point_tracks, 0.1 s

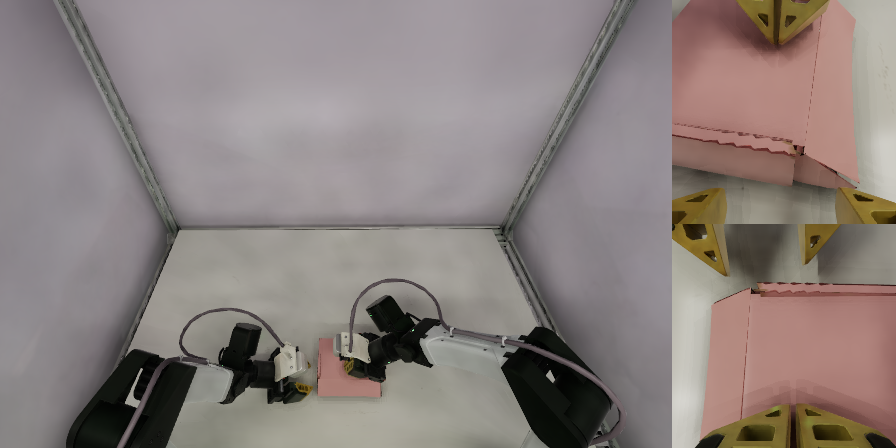R 30 339 801, -66 53 53, -2 -72 70, 0. L -68 363 800, 85 26 45, 16 69 -70, 45. Camera 861, 1 -70 -71
0: (386.2, 349.9, 0.737)
1: (348.9, 371.1, 0.794)
2: (348.5, 362.5, 0.808)
10: (258.9, 374.2, 0.746)
11: (308.7, 391.6, 0.777)
12: (305.9, 363.8, 0.823)

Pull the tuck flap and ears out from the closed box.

0: (388.7, 356.0, 0.745)
1: (354.9, 379.1, 0.803)
2: (354.6, 370.8, 0.818)
10: (259.5, 373.5, 0.757)
11: (308.2, 391.2, 0.789)
12: (305.7, 363.7, 0.835)
